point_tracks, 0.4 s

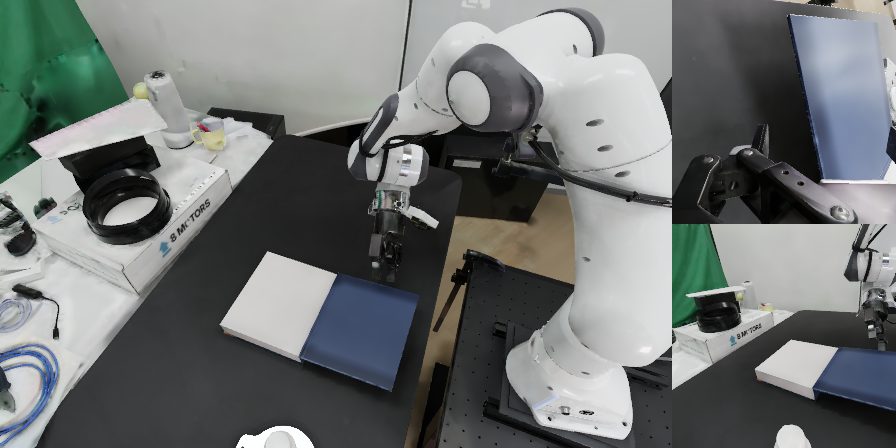R 115 138 914, -12 98 -17, -48 -20 -85, 83. Camera 842, 0 -67 -75
0: (388.6, 232.3, 0.934)
1: (391.4, 282.6, 0.958)
2: (375.3, 279.4, 0.870)

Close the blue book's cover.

0: (389.2, 236.5, 0.935)
1: (392.9, 286.6, 0.959)
2: (376.6, 283.9, 0.871)
